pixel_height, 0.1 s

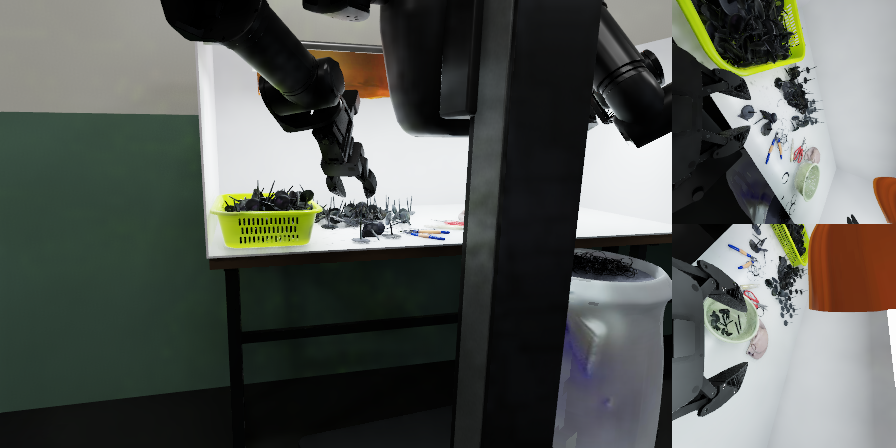R 575 20 1247, -53 57 63, 77 0 64, 92. L 46 120 982, 23 62 75, 95 0 -30, 50. Camera 245, 0 19 98, 100 0 0

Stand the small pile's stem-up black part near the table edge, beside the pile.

done
